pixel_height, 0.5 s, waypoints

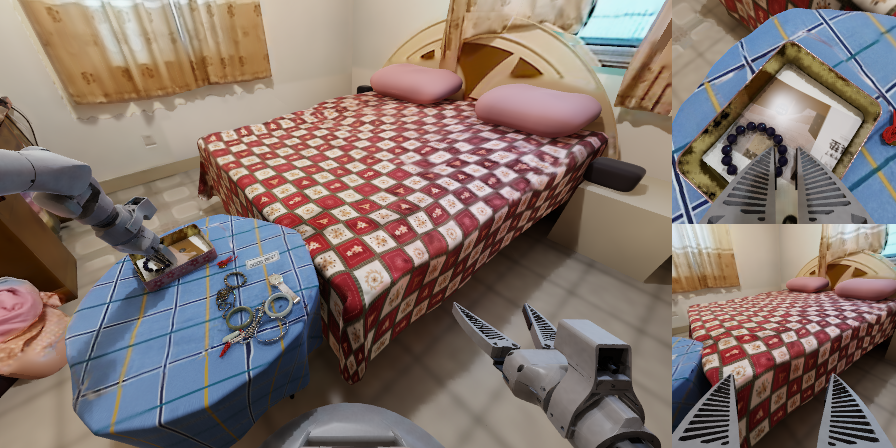R 278 433 290, -1 36 93, 100 4 0, 119. L -513 585 570, 4 94 33, 99 1 -15, 26. Base. Camera 613, -1 62 79, 100 1 0

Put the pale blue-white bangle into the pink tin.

R492310180500500500500 L168261029500500500501
